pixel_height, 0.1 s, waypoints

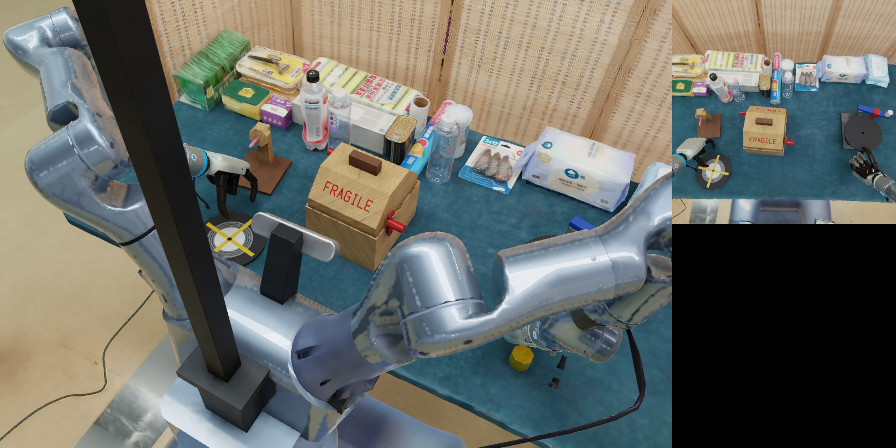R 371 842 571, 58 0 81, 1 100 0, 6, tips -14 100 106, -34 108 136, -40 79 99, -55 78 85, -68 79 71. L -208 911 836, 26 87 -42, 52 24 82, 77, tips -3 82 136, 12 143 149, 17 79 86, 33 80 75, 51 81 70. Camera 963, 0 76 65, 100 0 0

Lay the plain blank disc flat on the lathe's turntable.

R545295107500499500494t500500501i500500500m500500500 L239207051500501500507t500500500i500500500
